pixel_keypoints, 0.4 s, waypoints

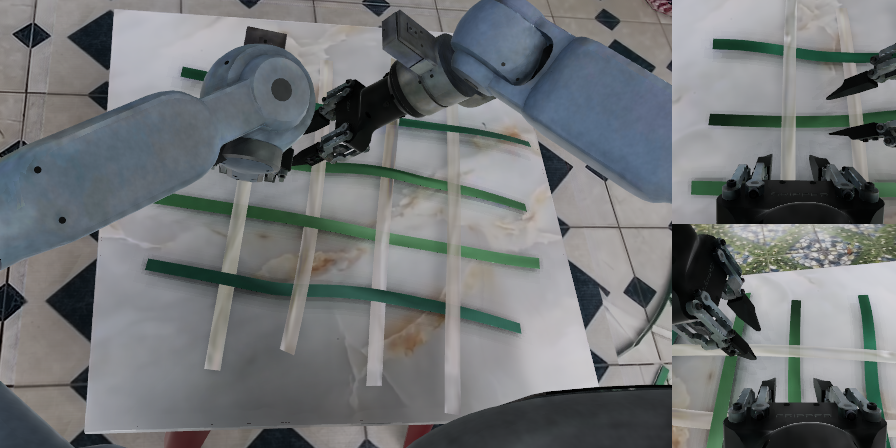R -52 -96 1010, -75 31 58, 4 -86 51, 41. L -107 -61 975, -13 15 98, 98 17 11, 41. Camera 862, 19 -49 -85

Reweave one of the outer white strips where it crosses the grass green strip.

R526354530453434529457381526 L413412530433450526389439527
